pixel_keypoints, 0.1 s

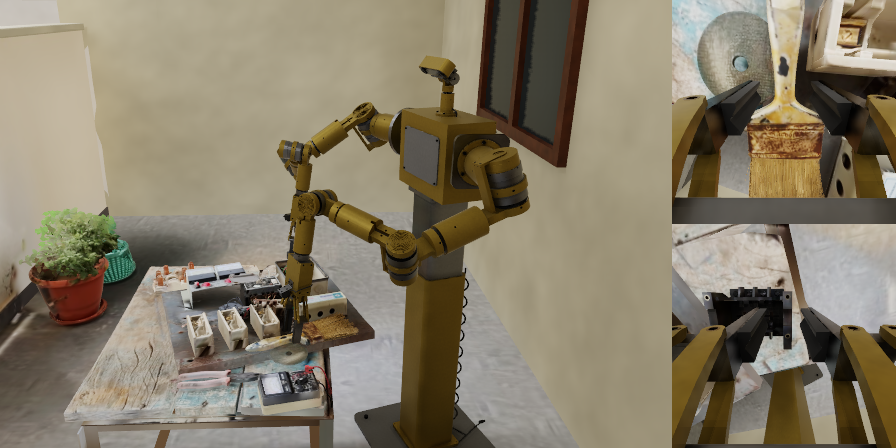R -154 101 2173, -14 92 36, 21 -32 92, 36. L -124 305 1642, -14 95 28, -46 -31 83, 53. Camera 876, 0 -94 -34

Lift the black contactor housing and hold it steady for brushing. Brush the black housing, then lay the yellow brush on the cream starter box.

R462498501456546504461539499 L460607501451659498460675502
